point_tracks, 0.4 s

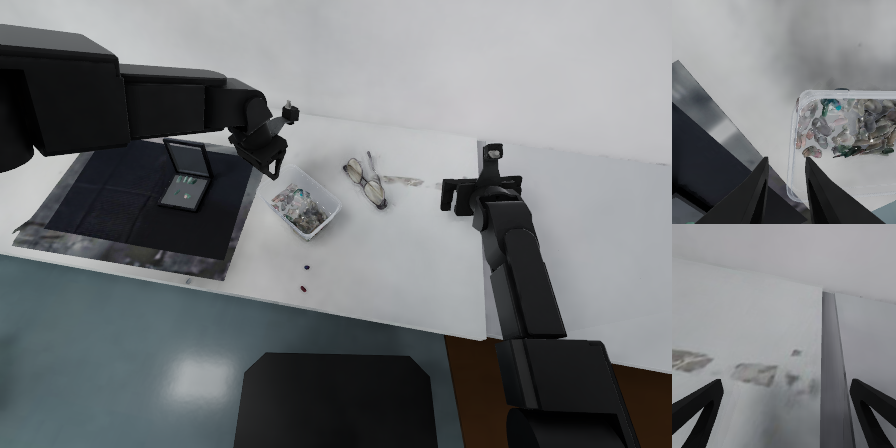R 289 -87 642, 9 -46 88, 99 -3 -12, 99. L -141 -111 636, 8 53 85, 76 52 -39, 29. Base. Camera 580, 2 -47 -88
0: (491.2, 206.6, 0.536)
1: (442.0, 184.9, 0.649)
2: (499.8, 182.4, 0.635)
10: (251.6, 126.3, 0.534)
11: (277.3, 176.9, 0.626)
12: (262.1, 166.6, 0.645)
base: (0.000, 0.000, 0.000)

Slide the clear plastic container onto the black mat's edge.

0: (491.1, 206.6, 0.536)
1: (441.9, 184.9, 0.649)
2: (499.7, 182.4, 0.635)
10: (255.0, 133.7, 0.546)
11: (275.3, 179.7, 0.643)
12: (269.2, 175.5, 0.651)
base: (0.000, 0.000, 0.001)
